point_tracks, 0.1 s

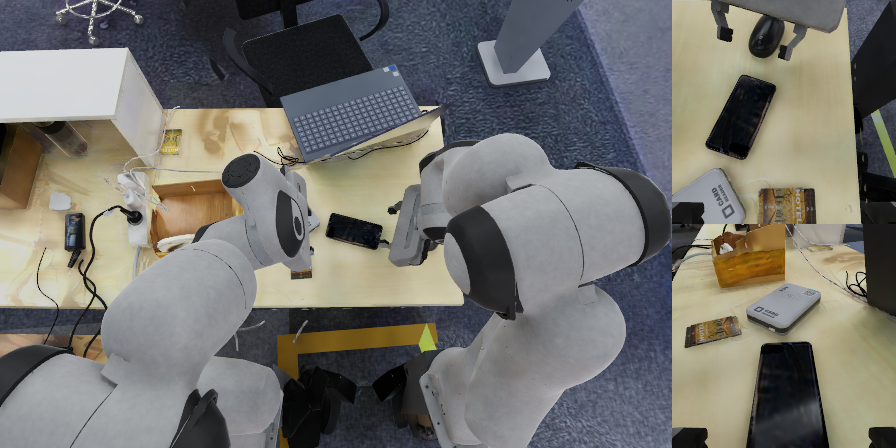R 127 7 1049, -71 8 70, 28 -88 38, 77. L -61 15 929, 32 35 88, 8 91 -40, 77. Camera 1057, 0 -40 -92
0: (431.4, 222.7, 0.965)
1: (383.8, 244.8, 1.030)
2: (393.0, 209.3, 1.067)
10: (284.1, 209.6, 0.823)
11: (308.9, 252.3, 0.910)
12: (306.5, 210.7, 0.948)

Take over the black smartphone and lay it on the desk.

done
